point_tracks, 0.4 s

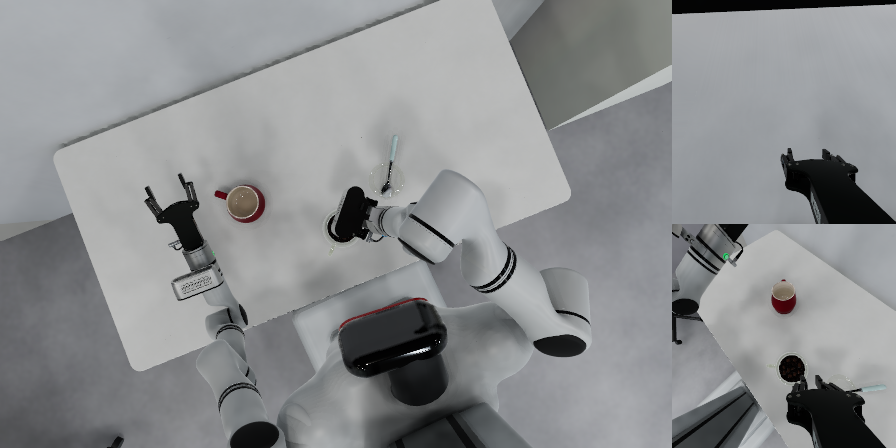R 46 -15 1152, -29 -6 95, 33 -94 4, 21. L -346 -76 1047, -35 -90 -28, 91 -39 11, 62. Camera 1301, 0 -4 -100
0: (376.2, 219.9, 1.037)
1: (353.7, 225.8, 1.151)
2: (359.7, 208.4, 1.153)
10: (191.3, 238.8, 1.080)
11: (185.2, 178.8, 1.052)
12: (146.9, 194.2, 1.043)

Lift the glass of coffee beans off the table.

0: (371.6, 216.6, 1.068)
1: (350.1, 222.5, 1.182)
2: (355.8, 205.9, 1.184)
